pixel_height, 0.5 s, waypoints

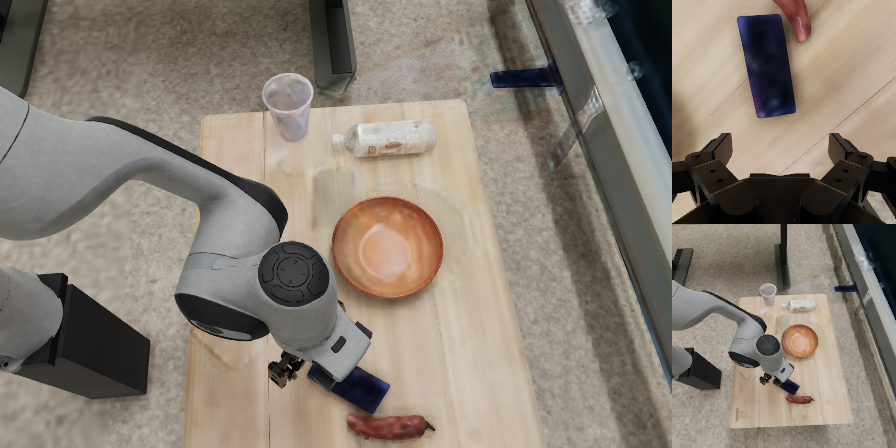R -49 807 181, 0 100 -1, -63 -1 -78, 85. Camera 931, -1 89 45, 100 1 0

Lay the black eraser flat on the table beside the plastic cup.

R337372050501481500500
